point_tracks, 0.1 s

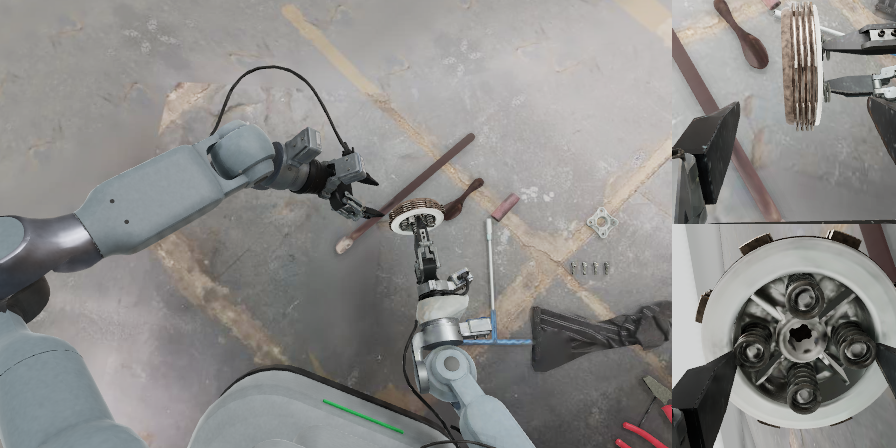R 169 8 988, -12 -88 47, 10 46 88, 73. L 81 -48 921, 76 20 61, 12 89 -44, 68. Camera 1143, -5 -11 -99
0: (430.1, 282.3, 0.932)
1: (419.2, 217.6, 0.947)
2: (416.8, 237.8, 1.029)
10: (329.8, 183.3, 0.847)
11: (381.7, 219.1, 0.901)
12: (374.2, 179.8, 0.940)

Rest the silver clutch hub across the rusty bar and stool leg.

0: (430.2, 280.3, 0.926)
1: (418.8, 219.7, 0.957)
2: (417.3, 230.8, 1.003)
10: (330.4, 183.2, 0.847)
11: (382.2, 219.2, 0.901)
12: (374.7, 179.5, 0.941)
